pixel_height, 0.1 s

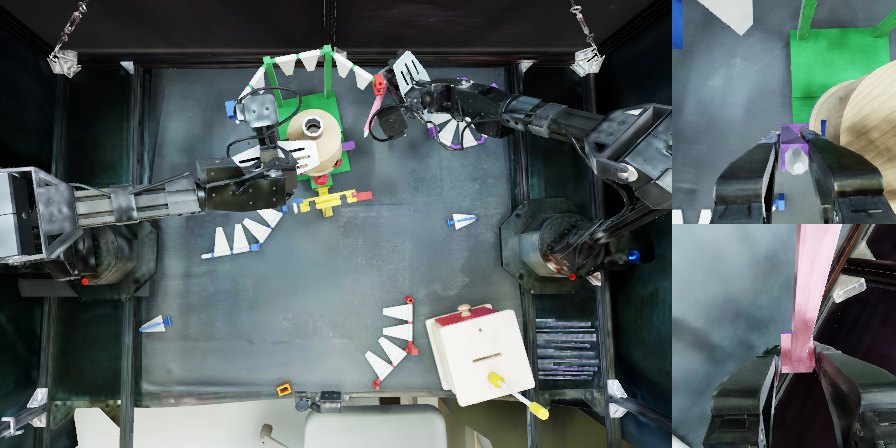R 125 801 386, -52 71 47, -52 -70 48, 23. L -103 731 208, -12 84 52, 98 0 22, 14. Camera 857, 2 100 9, 100 -2 0

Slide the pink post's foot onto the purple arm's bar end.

R385086057490501511477 L274150126500500500499
